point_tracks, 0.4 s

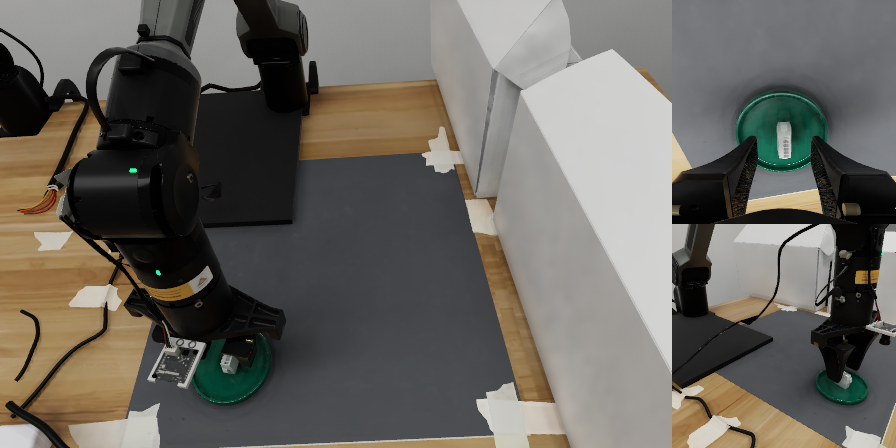R -113 128 435, 7 68 73, 98 11 -19, 43. Camera 446, -8 -63 -77
0: (185.9, 282.0, 0.347)
1: (196.0, 345.3, 0.441)
2: (253.9, 355.4, 0.429)

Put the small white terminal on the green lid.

0: (171.1, 238.0, 0.323)
1: (183.5, 318.7, 0.414)
2: (245.5, 328.6, 0.402)
